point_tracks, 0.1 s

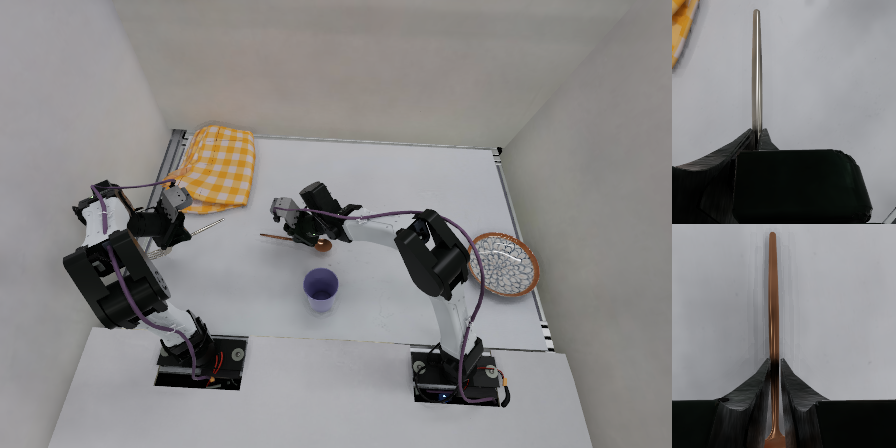R -115 40 1001, -73 17 67, 22 -86 46, 7. L -387 27 917, 55 -1 83, 62 67 -41, 7. Camera 914, 2 -53 -85
0: (325.1, 231.4, 0.921)
1: (294.0, 242.3, 0.995)
2: (296.6, 233.9, 1.007)
10: (140.4, 236.1, 0.817)
11: (189.6, 238.0, 0.911)
12: (184.9, 230.9, 0.922)

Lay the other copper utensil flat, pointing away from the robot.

0: (317.4, 228.8, 0.905)
1: (289.4, 228.7, 0.992)
2: (293.3, 223.3, 0.999)
10: (141.0, 236.1, 0.816)
11: (190.1, 236.7, 0.910)
12: (186.7, 231.4, 0.918)
